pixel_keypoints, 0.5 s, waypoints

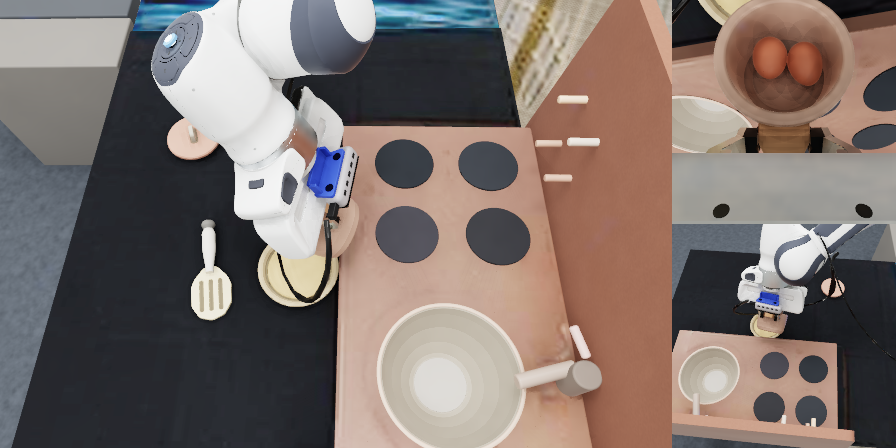R -3 -27 641, 50 47 73, 19 -88 43, 36. Camera 737, -2 -46 -89

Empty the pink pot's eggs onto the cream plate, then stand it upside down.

R407447529487501510486480486
